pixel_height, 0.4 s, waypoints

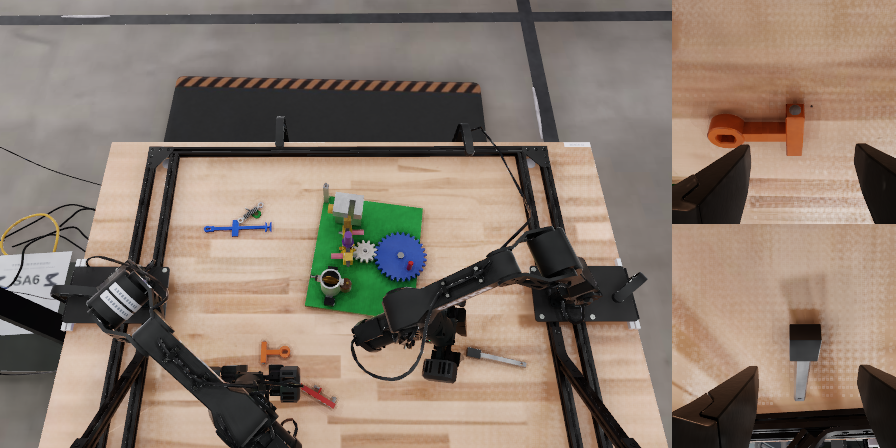R 247 989 189, 59 79 -16, 23 2 97, 44. L -159 989 144, 1 87 50, -100 1 0, 44. Camera 1042, 0 91 42, 100 1 0

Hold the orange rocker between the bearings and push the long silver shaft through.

R461347051502500496501 L258369053500500500501
